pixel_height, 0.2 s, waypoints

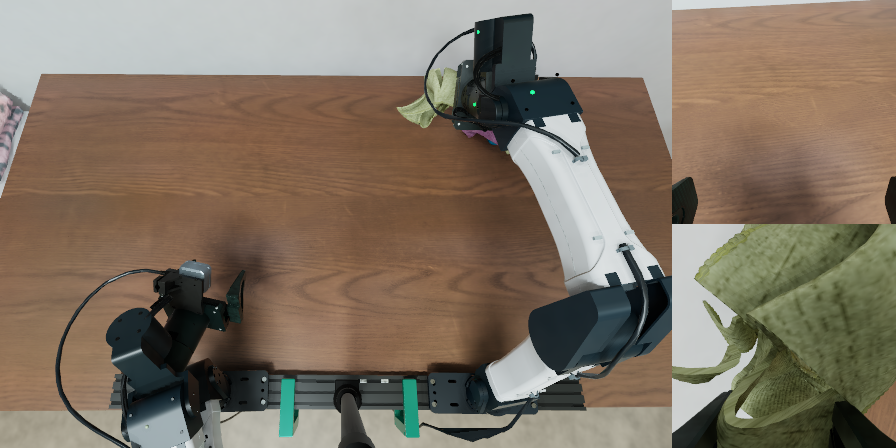R 237 526 434, 12 71 69, 0 70 -72, 45. L -200 639 138, 22 42 88, 97 -5 -22, 92. Camera 792, 1 94 34, 100 -1 0

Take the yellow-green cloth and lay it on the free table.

R451089317504478504455 L230261203520530492500
